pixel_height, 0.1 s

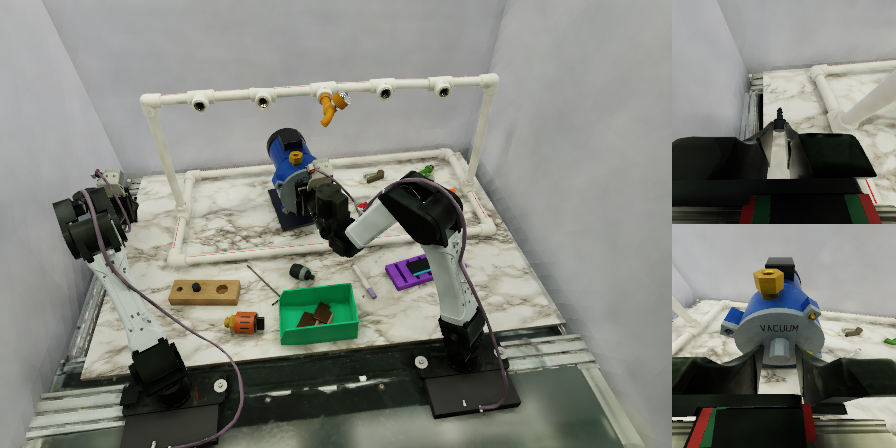R -74 721 869, -34 -1 94, 94 0 34, 46. L -586 805 912, -2 17 99, 100 0 3, 17. Camera 886, 0 70 72, 100 0 0

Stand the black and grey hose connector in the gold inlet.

R313200165497500497502 L131204081500500500483
